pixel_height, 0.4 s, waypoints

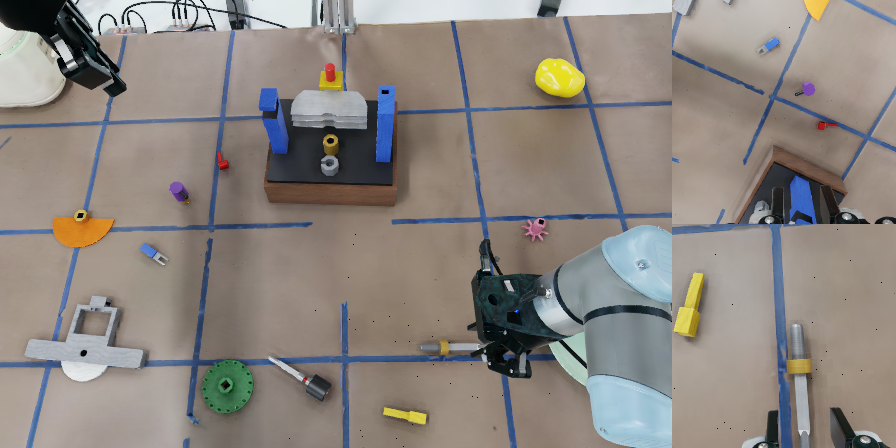R 171 743 153, -34 94 -4, -1 4 100, 37. L -288 439 402, 14 99 7, -44 0 90, 28. Camera 802, -5 91 42, 100 5 0

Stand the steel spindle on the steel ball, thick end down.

R454343045503499500501 L109076363500500500499
